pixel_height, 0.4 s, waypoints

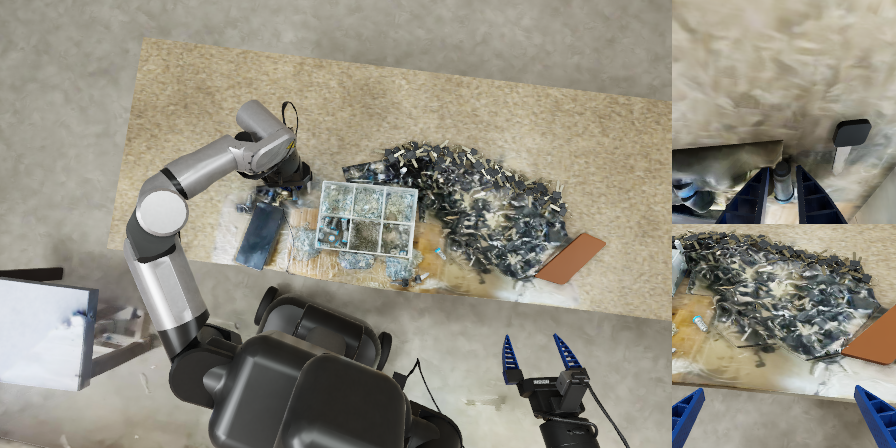R 428 861 -192, -3 57 82, 100 2 2, 102. L -116 1015 172, 9 96 -25, 99 -6 10, 18. Camera 1034, 0 100 8, 100 0 0

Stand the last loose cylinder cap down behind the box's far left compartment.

L293189023500500511499
